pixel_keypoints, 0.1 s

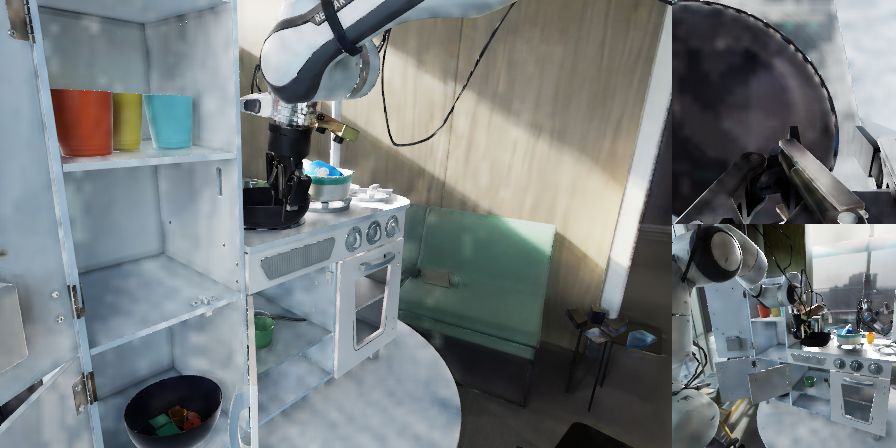R -97 -25 752, -14 89 44, 50 45 -74, 43. Camera 672, 4 -96 -27

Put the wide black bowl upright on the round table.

R456389500443472495454491508
